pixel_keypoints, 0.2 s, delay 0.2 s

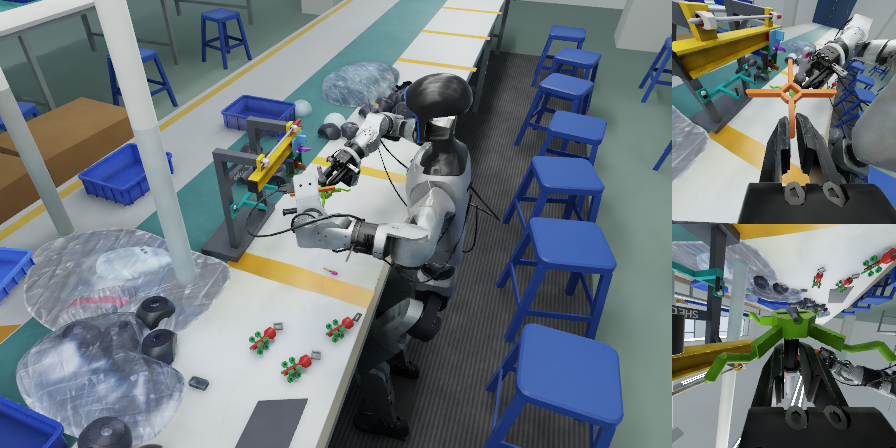R -30 -99 1161, -66 70 -28, 74 53 -41, 14. L -51 -46 1045, -1 -35 93, 99 -16 -5, 5. Camera 893, 0 -78 -63

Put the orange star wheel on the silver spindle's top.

R519394500485438498491444503 L472461516484429508476430509
